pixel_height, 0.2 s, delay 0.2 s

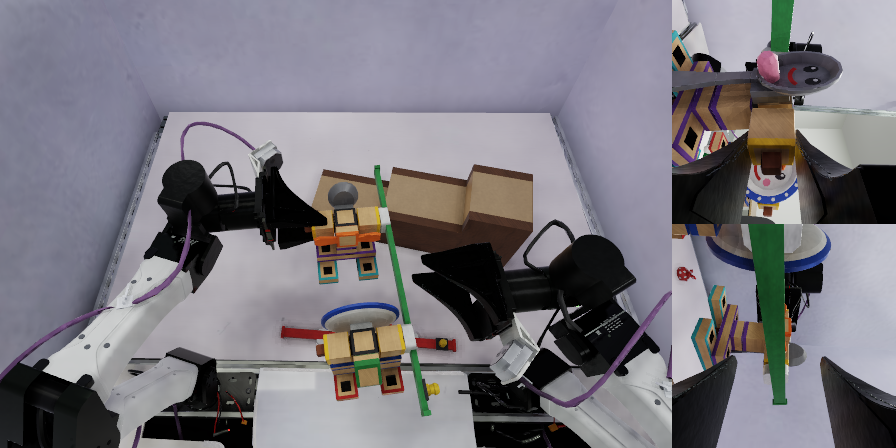R 114 510 217, -99 0 -10, 1 -100 -4, 67. L -35 512 301, 100 -1 9, -2 -100 3, 31. Camera 836, -2 86 51, 100 2 0

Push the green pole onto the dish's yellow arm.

R414277324502501501501 L319224325500500500469
